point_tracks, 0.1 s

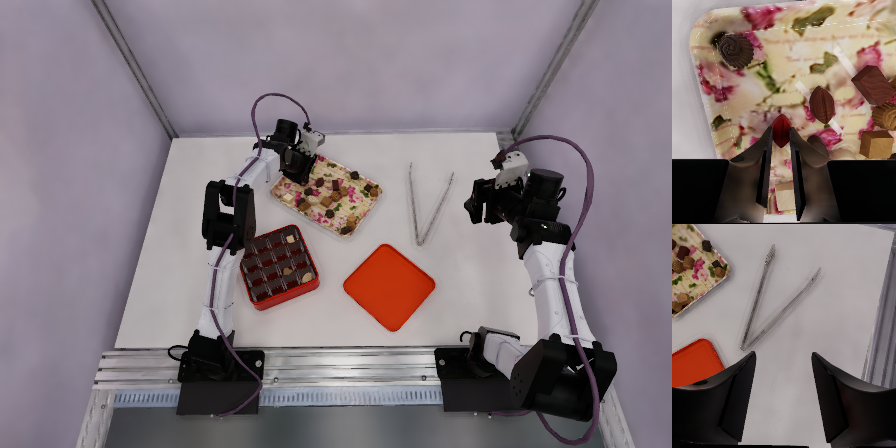R 341 -55 887, -22 -46 86, 96 -24 12, 61. L -100 -142 1171, 38 4 92, 78 53 -34, 20. Camera 966, -2 -50 -87
0: (512.3, 223.9, 0.783)
1: (464.6, 204.5, 0.882)
2: (496.0, 196.6, 0.892)
10: (284.5, 171.9, 1.060)
11: (308.8, 181.4, 1.164)
12: (299.2, 175.3, 1.178)

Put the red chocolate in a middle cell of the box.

0: (512.3, 223.9, 0.783)
1: (464.8, 204.5, 0.882)
2: (495.8, 196.6, 0.892)
10: (283.3, 166.9, 1.042)
11: (307.1, 176.4, 1.147)
12: (299.4, 171.4, 1.158)
